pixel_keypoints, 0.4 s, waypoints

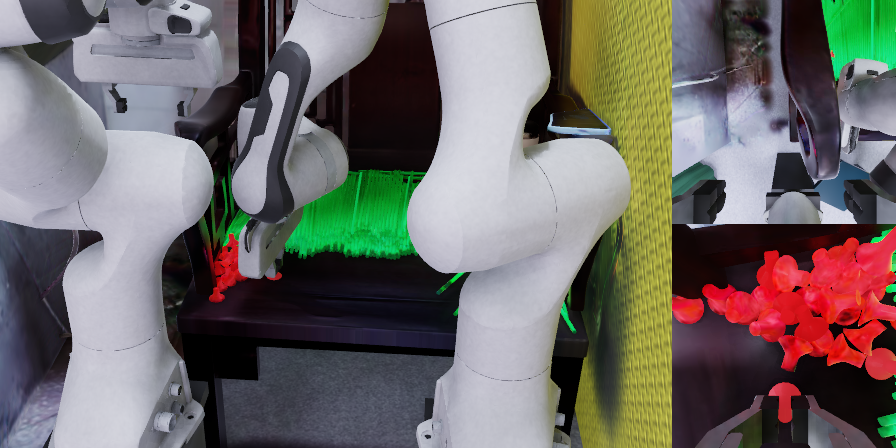R -100 68 1369, 1 87 49, 29 -47 83, 7. L -257 -164 1186, -1 88 47, 99 7 -10, 78. Camera 766, 0 -87 -50

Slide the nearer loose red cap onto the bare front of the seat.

R435470503434578499443557508 L309198500
